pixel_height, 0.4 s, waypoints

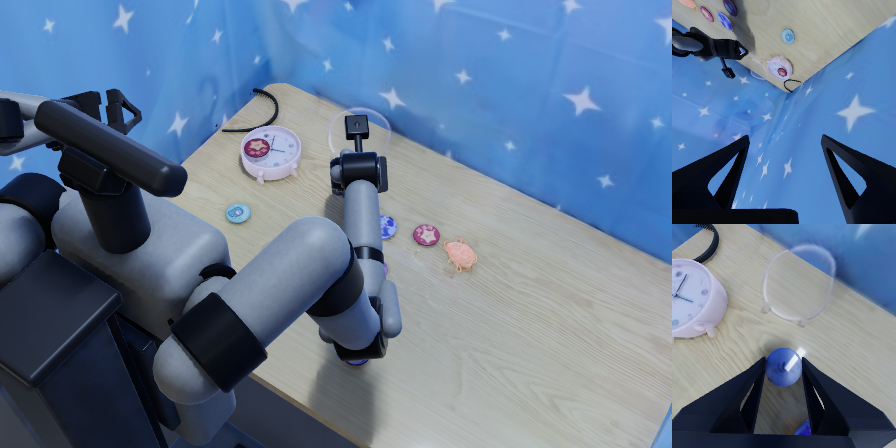R 37 1135 1020, -6 76 64, 100 1 8, 43. L -339 836 864, 41 65 65, -90 41 16, 90. Camera 1177, 0 78 62, 100 0 0

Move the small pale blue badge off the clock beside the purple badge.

R356183024500500499457
